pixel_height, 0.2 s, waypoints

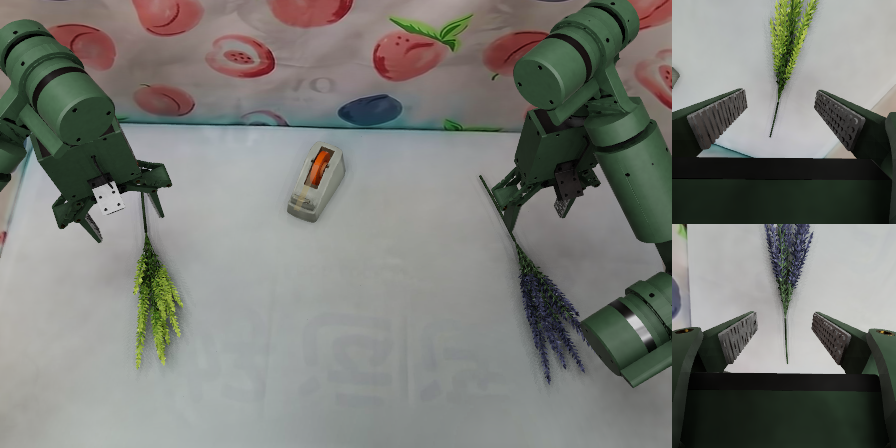R 278 805 429, 6 100 -7, -97 4 -26, 68. L -287 804 417, 0 100 0, -90 0 -43, 80. Camera 921, 0 89 46, 100 0 0

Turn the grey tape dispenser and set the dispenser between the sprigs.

R535214121501500500504 L129220124501466499505
